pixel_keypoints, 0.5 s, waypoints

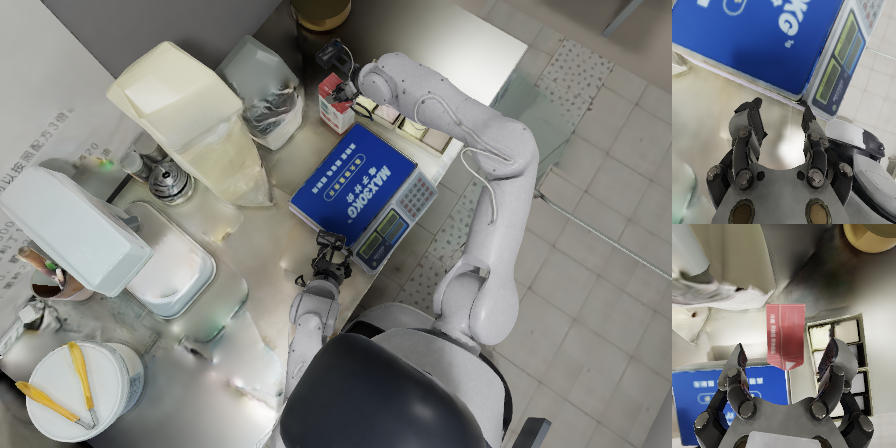R 13 -376 1103, -44 -22 87, 69 -70 17, 104. L 4 83 1097, 20 -47 86, 96 25 -9, 51. Camera 1214, 0 -22 -98

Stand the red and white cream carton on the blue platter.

R520297542491316543510290535 L463619433484570436460565432
